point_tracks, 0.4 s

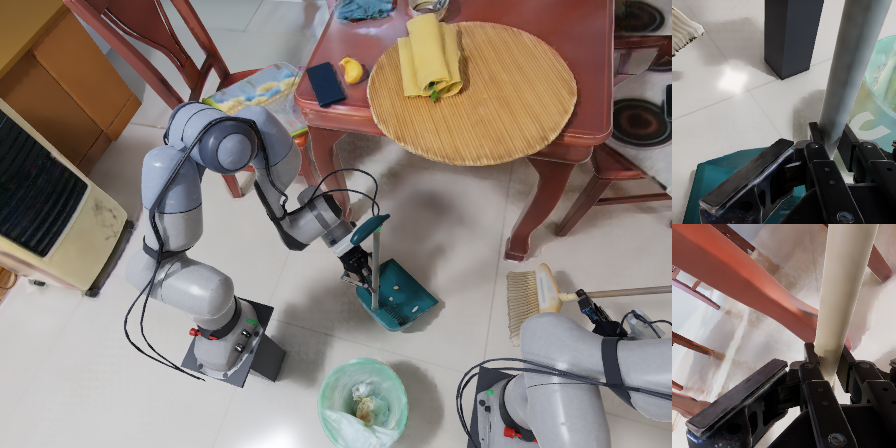R 699 202 1172, -6 -63 78, 76 48 45, 19. L 113 185 1221, 58 81 6, -77 57 -29, 19. Camera 1498, -15 -49 -86
0: (607.0, 330.5, 1.079)
1: (579.5, 292.7, 1.163)
2: (586.2, 298.2, 1.181)
10: (351.0, 253.9, 1.213)
11: (369.5, 290.9, 1.215)
12: (379.2, 282.8, 1.226)

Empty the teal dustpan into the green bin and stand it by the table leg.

0: (633.9, 348.4, 1.051)
1: (613.8, 311.5, 1.145)
2: (615.4, 316.4, 1.154)
10: (347.8, 226.9, 1.137)
11: (360.9, 268.7, 1.138)
12: (367.5, 265.9, 1.141)
